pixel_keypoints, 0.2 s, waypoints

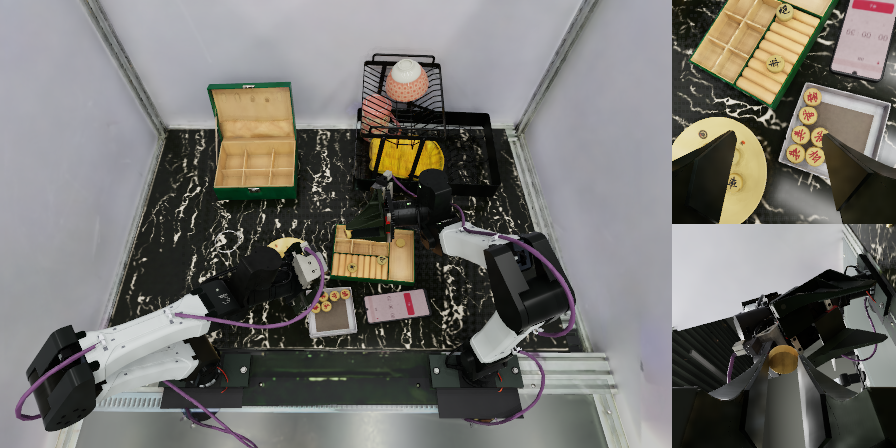R 35 12 839, -100 9 4, 9 71 70, 25. L -49 122 887, 76 -14 64, 42 85 -31, 72. Camera 950, -1 -51 -86

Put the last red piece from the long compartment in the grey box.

R572506488516506479516523472 L436585470500579417478523440
